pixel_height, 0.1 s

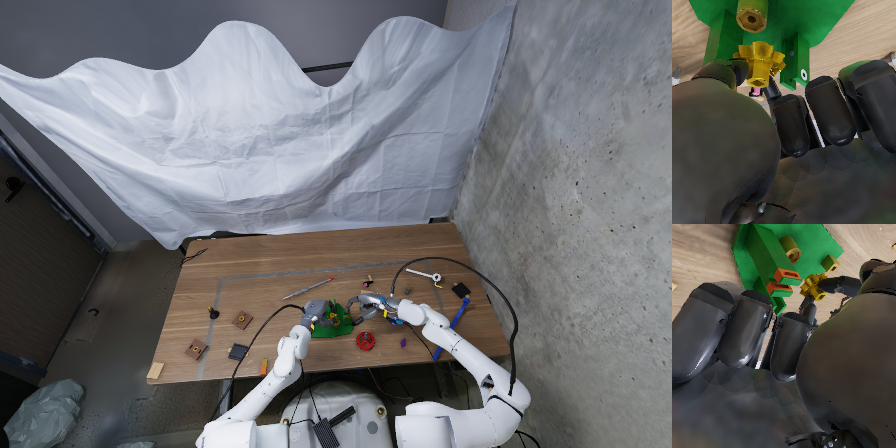R 27 1165 539, -53 77 -36, 28 -25 -93, 51, tips -75 -136 221, -75 -199 222, -31 -144 124, -10 -148 122, 4 -150 111. L -47 1211 572, 44 89 13, -26 -1 97, 14, tips -46 149 222, -46 172 223, -23 143 133, -4 147 129, 11 154 117. Camera 1311, -2 75 67, 100 3 0

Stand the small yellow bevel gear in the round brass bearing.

R352318146500500500499t500500500i500499500 L336317091499499499486t500500500
